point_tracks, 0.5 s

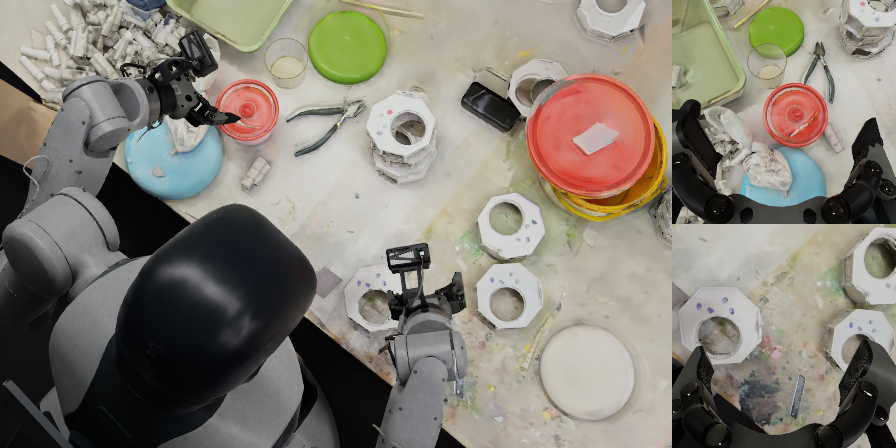R 153 109 1727, 4 -38 92, 98 -17 -12, 119. L -194 -235 1709, 70 -27 66, 49 86 -17, 121. Camera 1858, 0 -19 -98
0: (428.1, 320.3, 1.616)
1: (385.4, 293.9, 1.735)
2: (465.7, 281.1, 1.719)
10: (163.2, 98.9, 1.630)
11: (240.7, 120.0, 1.697)
12: (201.6, 50.9, 1.721)

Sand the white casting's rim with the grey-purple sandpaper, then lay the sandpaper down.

0: (379.6, 297.8, 1.651)
1: (341.9, 303.6, 1.768)
2: (394.9, 264.8, 1.771)
